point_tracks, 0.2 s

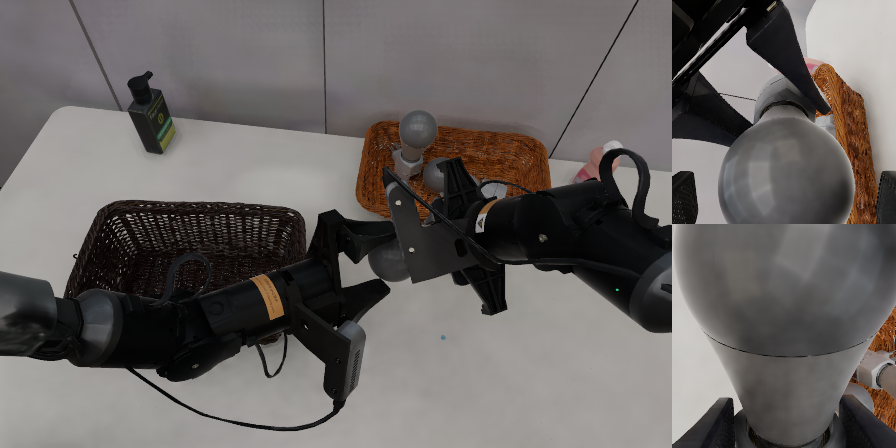R 123 18 586, -23 8 97, -29 -96 1, 43. L 51 41 550, 84 -26 47, -7 81 58, 76. Camera 675, 0 -56 -83
0: (497.1, 233.5, 0.470)
1: (449.5, 265.6, 0.586)
2: (433.5, 213.6, 0.586)
10: (284.7, 298.3, 0.493)
11: (377.1, 293.5, 0.578)
12: (388.2, 226.4, 0.522)

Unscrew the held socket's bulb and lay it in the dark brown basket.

0: (497.2, 233.6, 0.470)
1: (444.1, 247.8, 0.586)
2: (439.0, 231.5, 0.586)
10: (295.0, 295.0, 0.498)
11: (384.7, 291.4, 0.583)
12: (397.0, 224.2, 0.527)
